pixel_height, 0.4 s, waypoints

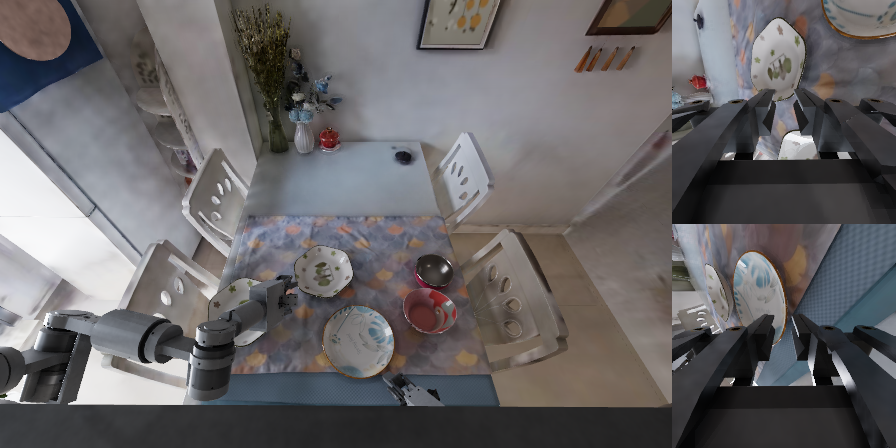R 128 795 164, -34 74 58, 37 67 -64, 20. L -126 724 380, 20 77 61, -1 63 -78, 21. Base. Camera 888, -1 76 65, 100 1 0

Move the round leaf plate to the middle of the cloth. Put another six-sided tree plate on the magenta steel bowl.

R391383086500500500501 L307300087515518514501 B500500500
